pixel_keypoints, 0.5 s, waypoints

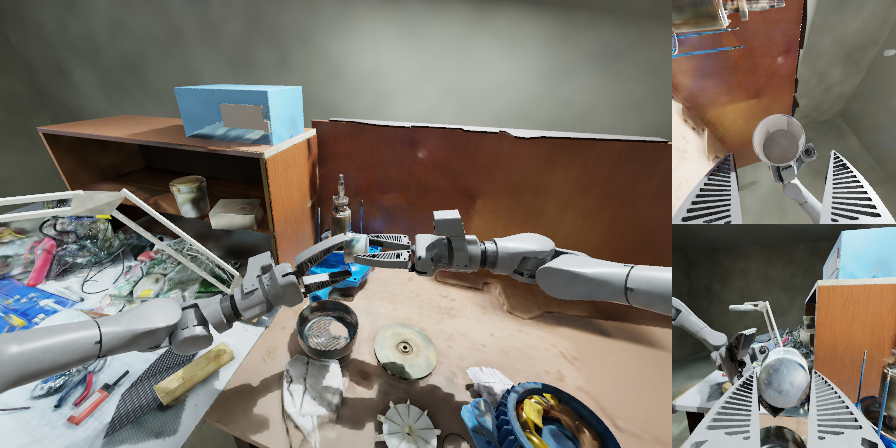R 62 57 621, -97 -2 24, 22 -48 85, 68. L 19 75 604, 91 -37 20, -12 -69 -72, 119. Base. Camera 651, 0 -87 -50

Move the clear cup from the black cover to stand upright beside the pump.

R581541501524552505529523496 L455583521497514533506570525 B500500499
